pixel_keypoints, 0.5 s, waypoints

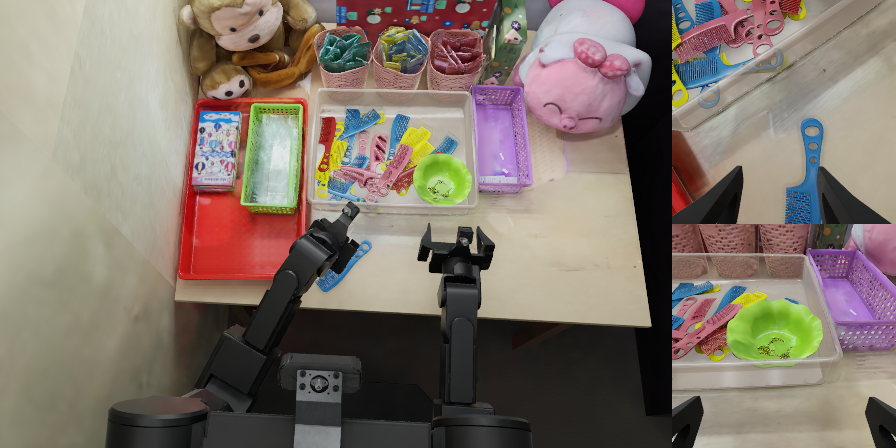R 245 14 1179, 7 -75 66, 100 7 -3, 99. L 15 29 1187, 36 -18 92, 78 60 -19, 47. Camera 1218, -1 -36 -93

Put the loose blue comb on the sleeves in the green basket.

R621580501 L502534527533548524510514529
